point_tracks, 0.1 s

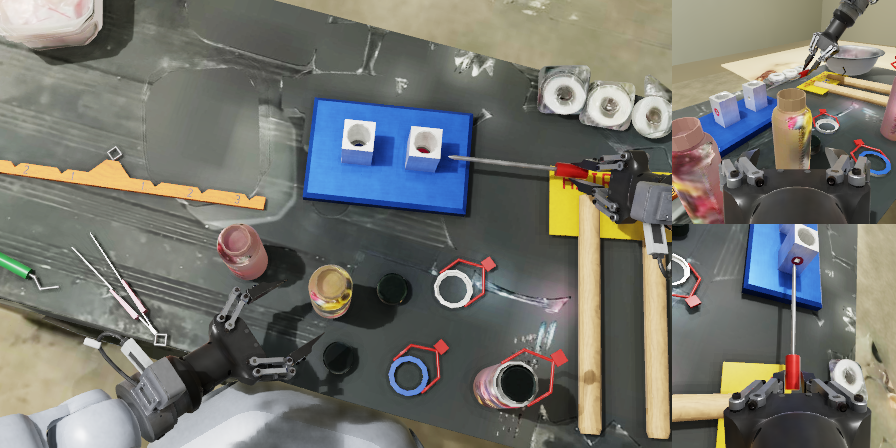R 325 -70 1108, -39 -24 89, 9 -97 -22, 19. L -44 107 1033, 74 -42 53, 58 80 -18, 82. Camera 1134, 0 -22 -98
0: (639.7, 190.4, 1.001)
1: (573.8, 186.3, 1.112)
2: (578.4, 157.9, 1.103)
10: (224.0, 356.6, 0.970)
11: (324.4, 342.1, 1.024)
12: (278.6, 276.2, 1.042)

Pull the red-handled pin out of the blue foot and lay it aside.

0: (639.3, 206.1, 0.995)
1: (573.2, 201.6, 1.104)
2: (575.2, 186.9, 1.102)
10: (224.0, 356.6, 0.970)
11: (324.5, 342.3, 1.024)
12: (278.4, 276.0, 1.042)
